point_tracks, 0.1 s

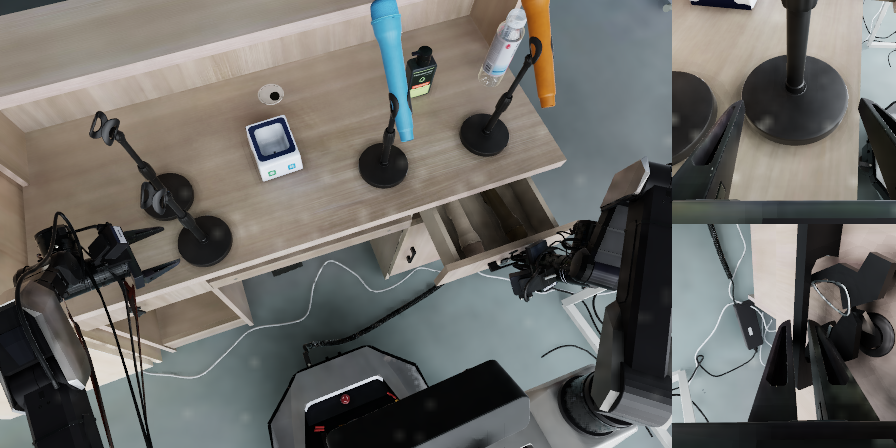R 416 88 1014, -40 -3 92, -32 -93 -17, 10. L -331 43 856, 80 -34 49, 53 78 -33, 74. Camera 879, 0 -39 -92
0: (561.7, 268.6, 0.904)
1: (517.9, 268.1, 1.016)
2: (514.7, 256.4, 1.011)
10: (100.6, 270.5, 0.797)
11: (176.1, 265.7, 0.841)
12: (156.5, 227.4, 0.871)

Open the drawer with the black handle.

0: (575.0, 289.0, 0.885)
1: (529.4, 288.3, 0.996)
2: (527.0, 280.0, 0.995)
10: (100.6, 270.5, 0.797)
11: (176.1, 265.8, 0.841)
12: (156.5, 227.4, 0.872)
